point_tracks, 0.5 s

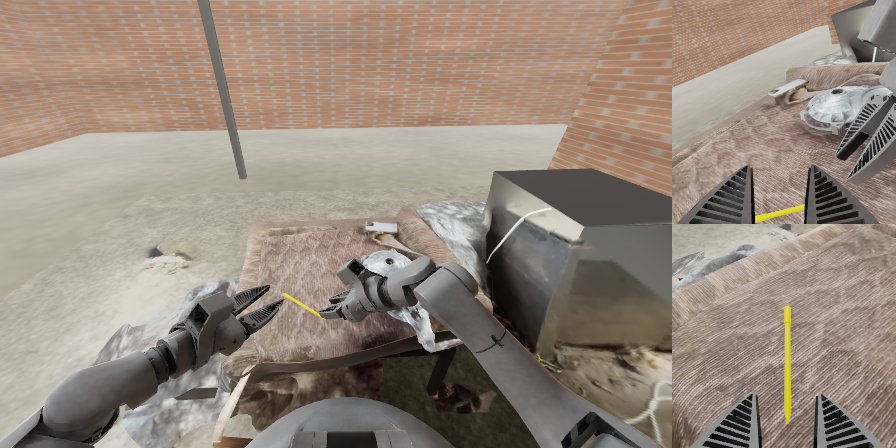R -23 239 705, -58 39 72, 56 -45 69, 44. L -158 180 602, 49 -17 86, 76 55 -33, 43. Base. Camera 754, -1 -84 -54
0: (354.3, 300.2, 0.618)
1: (321.3, 315.0, 0.682)
2: (334.4, 299.6, 0.727)
10: (229.4, 322.0, 0.499)
11: (280.4, 305.7, 0.591)
12: (263.0, 288.9, 0.612)
base: (0.000, 0.000, 0.000)

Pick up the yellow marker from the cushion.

0: (337.9, 303.2, 0.661)
1: (309.5, 315.4, 0.728)
2: (319.6, 304.2, 0.763)
10: (229.3, 322.1, 0.499)
11: (280.5, 305.8, 0.591)
12: (262.7, 288.7, 0.612)
